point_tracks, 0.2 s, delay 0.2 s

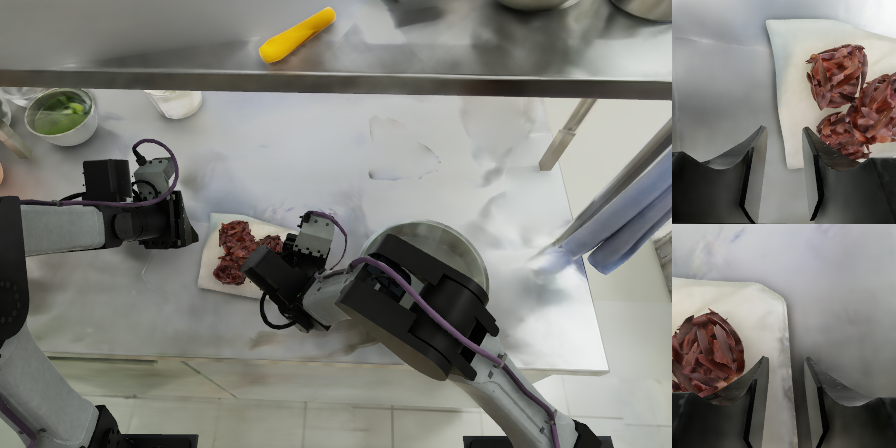R -70 74 895, 2 -44 90, 96 25 11, 29. L -287 22 861, 31 -9 95, 95 0 -31, 29. Camera 843, -1 -48 -88
0: (294.9, 296.9, 0.787)
1: (288.8, 258.4, 0.892)
2: (312.8, 264.4, 0.897)
10: (140.8, 243.7, 0.747)
11: (197.0, 235.4, 0.853)
12: (175.3, 235.3, 0.868)

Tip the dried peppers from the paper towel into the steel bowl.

0: (293.7, 297.9, 0.791)
1: (288.3, 259.6, 0.896)
2: (308.8, 264.7, 0.901)
10: (140.8, 243.9, 0.747)
11: (196.9, 235.6, 0.853)
12: (175.4, 235.5, 0.868)
